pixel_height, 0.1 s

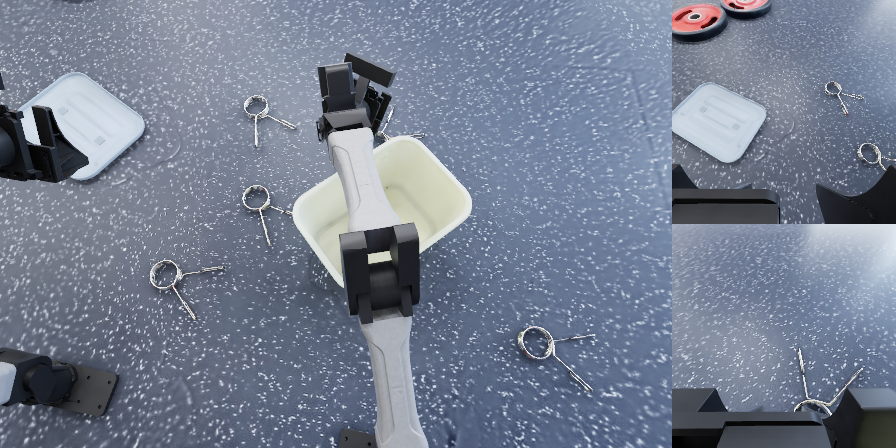R 54 665 498, 39 60 70, 87 3 -50, 44. L -438 488 304, 14 68 72, 98 -1 -19, 74. Camera 717, -1 93 37, 100 1 0

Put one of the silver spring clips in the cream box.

R365135021491500501501 L060159229
